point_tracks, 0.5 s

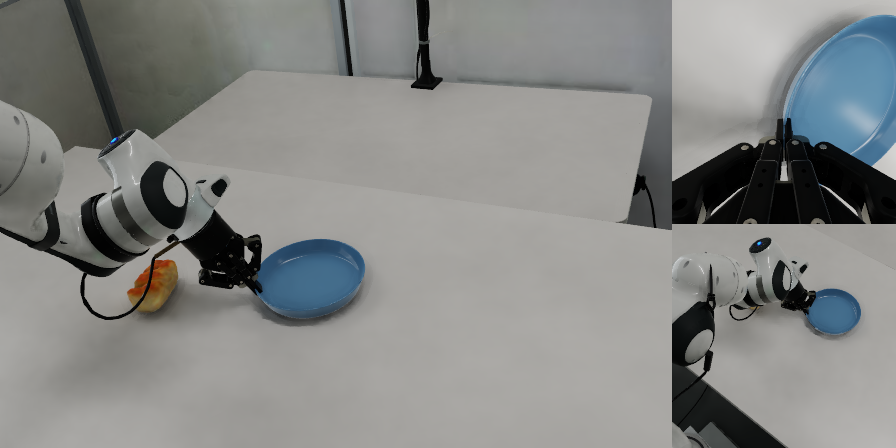R -140 109 1140, 52 66 54, 83 -53 -14, 3. Camera 731, -12 -82 -55
0: (212.8, 241.9, 1.075)
1: (250.0, 290.2, 1.142)
2: (261.0, 283.2, 1.138)

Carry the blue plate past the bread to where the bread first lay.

0: (210.5, 232.0, 1.065)
1: (248.7, 281.0, 1.131)
2: (258.3, 274.9, 1.128)
